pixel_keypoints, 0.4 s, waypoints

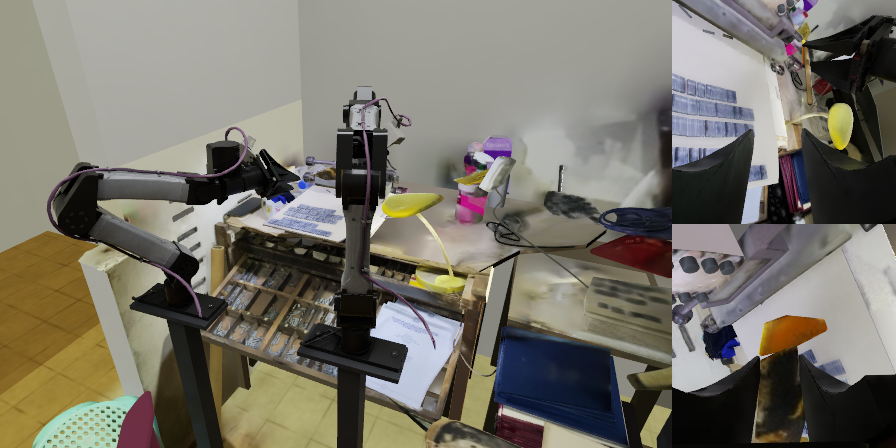R 56 -158 1197, 12 32 94, 50 80 -33, 33. L -119 -113 1126, 71 -27 65, 48 -49 -73, 41. Camera 683, 0 -88 -47

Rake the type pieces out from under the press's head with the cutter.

R502401520506424514508433524 L418451500459428503451445498
